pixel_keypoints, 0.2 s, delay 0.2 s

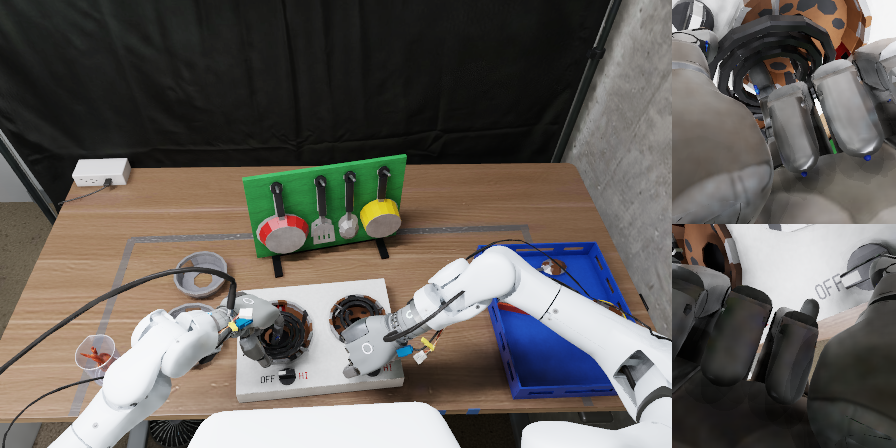R 62 267 994, -3 23 97, 98 -16 6, 45, tips -67 -135 234, -63 -191 234, -30 -144 134, -9 -147 130, 10 -154 122. L -127 247 976, 1 75 66, 16 -65 74, 27, tips -61 150 223, -60 188 225, -30 153 127, -9 155 123, 10 161 115. Camera 1013, 0 -66 -75

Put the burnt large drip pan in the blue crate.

R497647535489663529510668521t506488497i505513497m500500500 L408582504414638493411651513r500500500
